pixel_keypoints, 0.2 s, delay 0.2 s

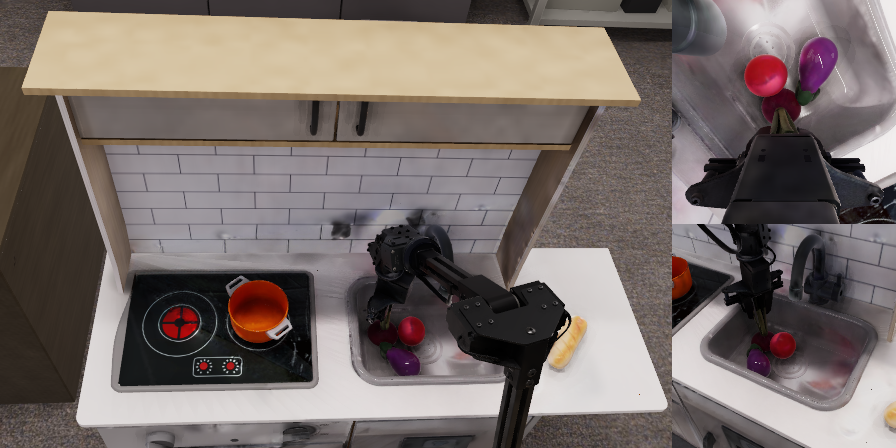R 67 124 987, -6 65 76, -46 65 -60, 24. Camera 858, 8 -62 -78

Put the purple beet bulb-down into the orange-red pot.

R560520459552591457545606471
